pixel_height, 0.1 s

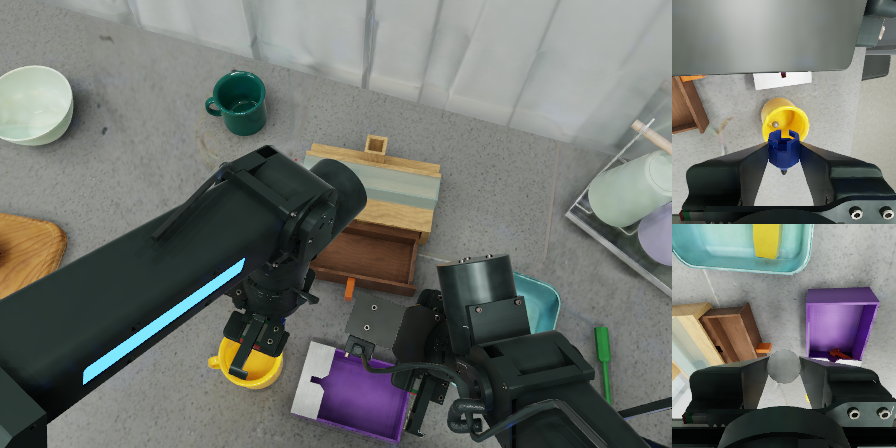R 84 642 130, -29 91 29, -36 18 -92, 30. L -72 623 139, -14 97 -18, -34 -22 -91, 30. Camera 780, 0 92 39, 100 0 0

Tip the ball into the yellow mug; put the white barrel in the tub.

R436333140504501498470 L295341149500496493470
